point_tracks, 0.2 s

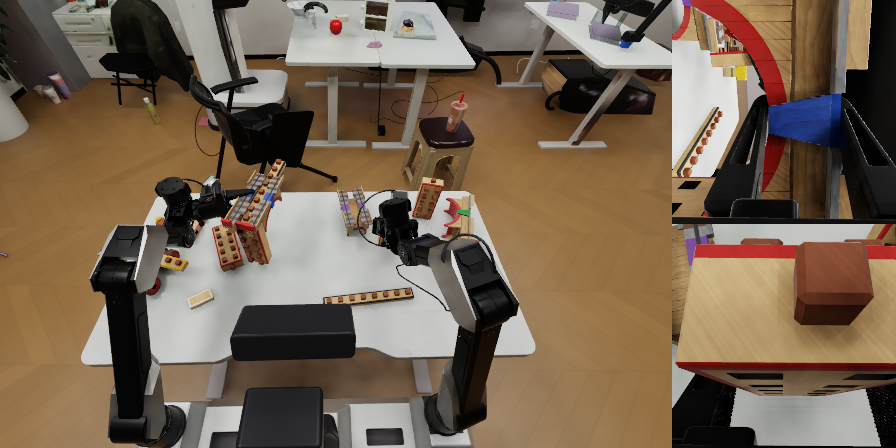R 164 -13 879, 7 -31 95, 100 6 -6, 63. L -228 -71 813, 94 -26 22, 0 -63 -77, 38. Camera 804, 1 -63 -78
0: (397.0, 233.6, 0.765)
1: (377.8, 218.7, 0.882)
2: (406.6, 220.5, 0.877)
10: (205.5, 209.1, 0.787)
11: (249.2, 190.0, 0.791)
12: (253.8, 205.2, 0.836)

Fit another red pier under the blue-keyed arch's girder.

0: (393.7, 241.9, 0.725)
1: (384.1, 224.5, 0.839)
2: (399.3, 226.3, 0.835)
10: (205.5, 209.1, 0.787)
11: (250.8, 195.2, 0.806)
12: (252.4, 200.4, 0.821)
